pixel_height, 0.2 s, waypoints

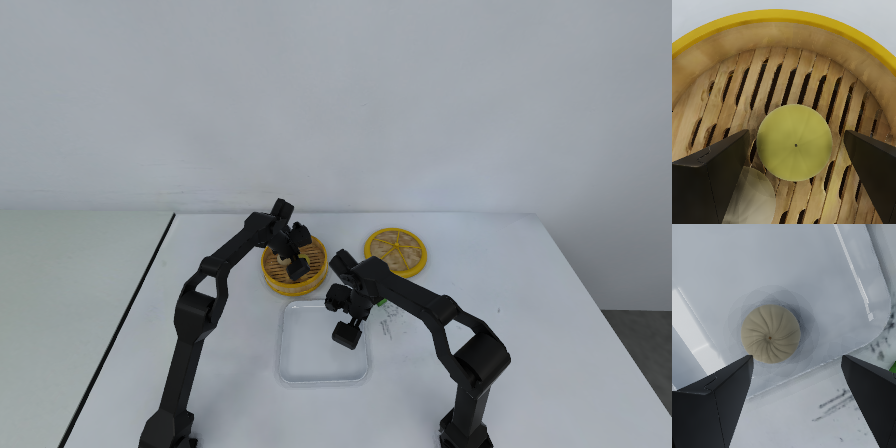R 39 770 360, -10 99 3, 44 2 90, 64. L -123 785 575, 38 91 17, 42 0 -91, 69. Camera 836, -1 73 68, 100 1 0

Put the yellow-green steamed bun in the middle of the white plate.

R371308077511527512499 L302261047500499500499
